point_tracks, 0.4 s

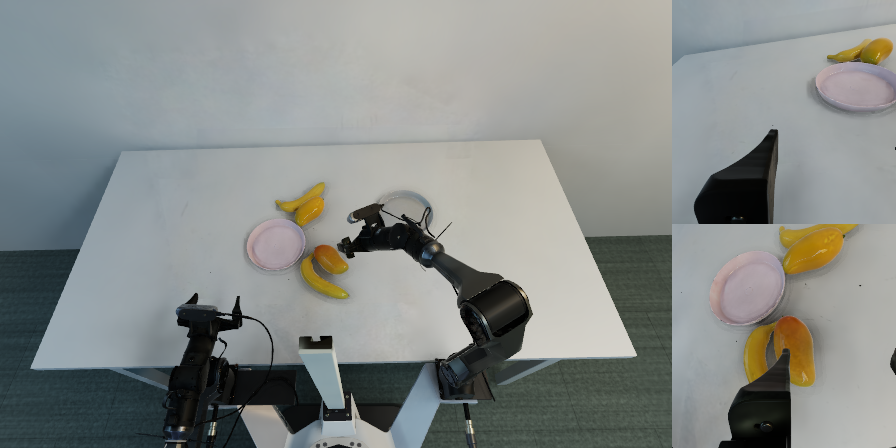R 52 46 993, -48 8 87, 82 -32 48, 87. L -308 197 932, -1 -59 81, 99 9 8, 100. Camera 995, -3 -54 -84
0: (380.5, 238.9, 0.888)
1: (338.9, 247.5, 0.967)
2: (369.8, 234.1, 1.018)
10: (203.3, 339.4, 0.835)
11: (240.3, 301.8, 0.937)
12: (192.9, 298.4, 0.928)

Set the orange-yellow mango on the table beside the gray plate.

0: (366.3, 236.3, 0.903)
1: (326.9, 250.2, 0.977)
2: (356.3, 236.2, 1.033)
